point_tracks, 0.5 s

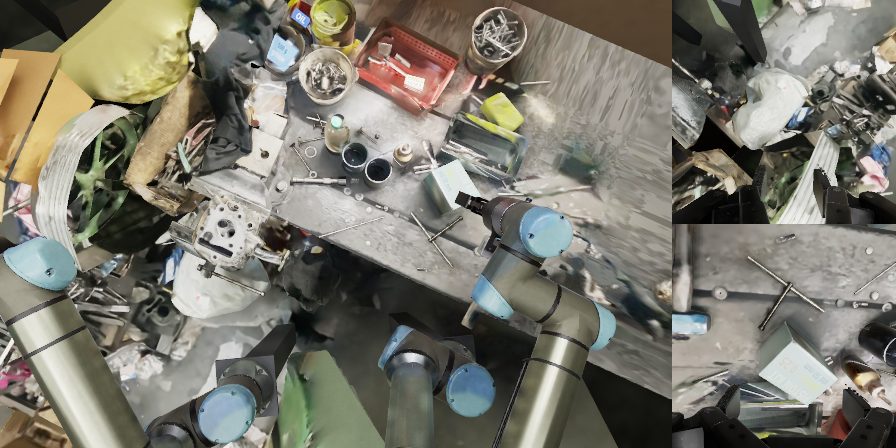R 327 -41 984, -2 -19 98, -93 -35 -8, 87. L -571 65 840, 0 9 100, -94 34 -3, 44. Camera 1229, 0 -9 -100
0: (501.2, 214.7, 0.866)
1: (501.9, 214.4, 0.989)
2: (459.0, 197.5, 0.980)
10: (-8.7, 256.1, 0.721)
11: (24.2, 263.0, 0.839)
12: (56.0, 251.9, 0.841)

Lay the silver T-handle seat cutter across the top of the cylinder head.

0: (462.1, 224.8, 0.997)
1: (466.3, 237.1, 1.116)
2: (435.5, 208.6, 1.117)
10: (-8.7, 256.1, 0.721)
11: (24.1, 263.0, 0.839)
12: (56.1, 251.8, 0.841)
